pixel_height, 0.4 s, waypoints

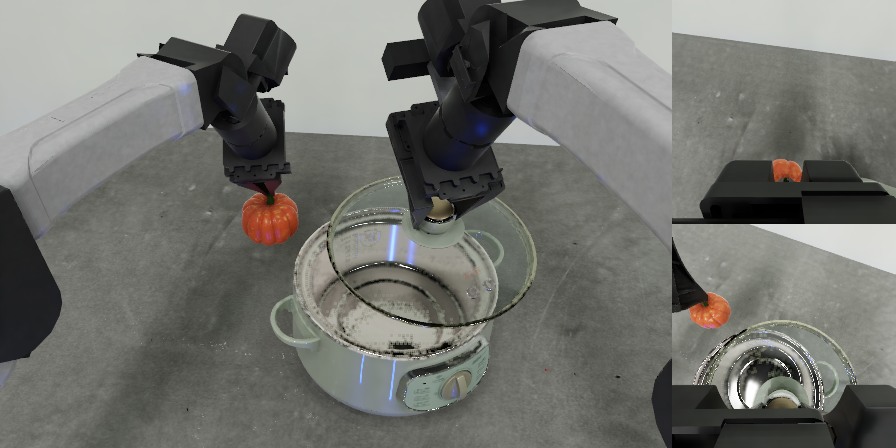R 108 390 442, -14 86 49, 96 0 28, 42. L -90 454 569, 8 78 62, 100 -8 -2, 4. Camera 601, 0 67 74, 100 0 0

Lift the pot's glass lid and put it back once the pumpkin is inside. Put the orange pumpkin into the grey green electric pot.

R550217221501532501458 L325162236513519490496
